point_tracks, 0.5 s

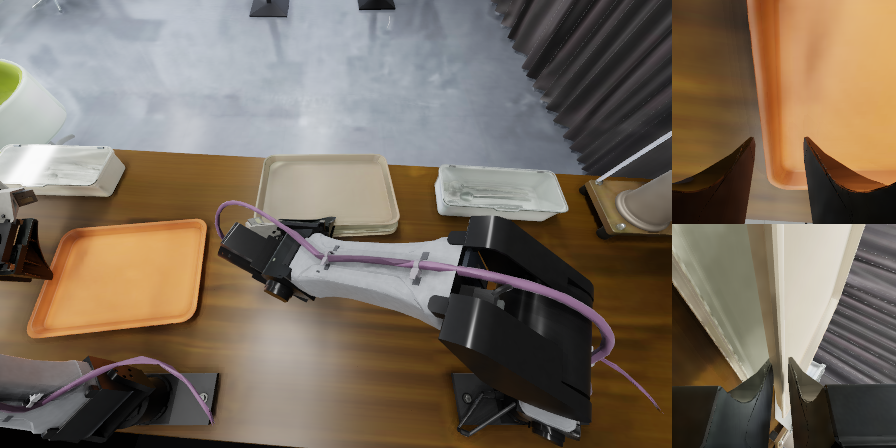R -16 -2 556, 15 -46 88, 0 -89 -46, 11. L -574 94 511, -1 30 95, 100 -9 4, 36. Camera 552, 0 -46 -89
0: (315.9, 255.2, 0.451)
1: (328.4, 229.3, 0.563)
2: (328.2, 216.2, 0.549)
10: (-50.3, 263.0, 0.396)
11: (51.0, 271.8, 0.512)
12: (20.7, 274.8, 0.510)

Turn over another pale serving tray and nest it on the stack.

0: (317.7, 253.5, 0.454)
1: (329.9, 225.2, 0.563)
2: (329.5, 216.7, 0.553)
10: (-50.2, 263.1, 0.396)
11: (51.0, 271.9, 0.512)
12: (20.8, 274.8, 0.510)
